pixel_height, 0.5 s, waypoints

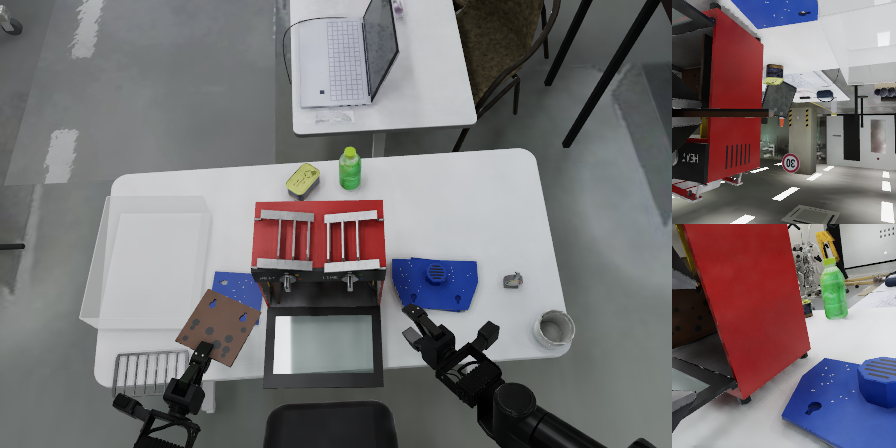R 133 1199 361, -59 36 72, 8 92 -39, 75. L -297 1127 277, 30 9 95, 2 -100 9, 6. Camera 1329, -2 89 45, 100 2 0

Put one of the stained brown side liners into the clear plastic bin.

R435286112452528474501 L141309173479469505494
